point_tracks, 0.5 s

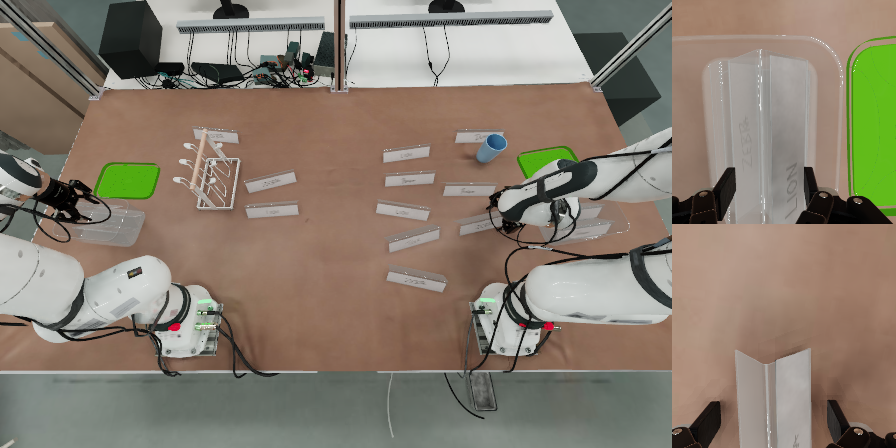R 601 -17 993, 1 35 94, 22 91 -35, 88. L -859 -47 914, 4 36 93, 10 -93 36, 60. Camera 936, -1 -35 -94
0: (513.0, 206.3, 0.880)
1: (487.4, 206.8, 1.011)
2: (499.5, 232.5, 0.974)
10: (56.0, 194.7, 0.802)
11: (96.5, 200.5, 0.928)
12: (86.4, 221.3, 0.899)

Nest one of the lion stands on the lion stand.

0: (513.0, 206.4, 0.880)
1: (487.3, 206.8, 1.011)
2: (499.5, 232.6, 0.974)
10: (63.7, 197.3, 0.823)
11: (99.6, 207.4, 0.942)
12: (94.8, 217.5, 0.928)
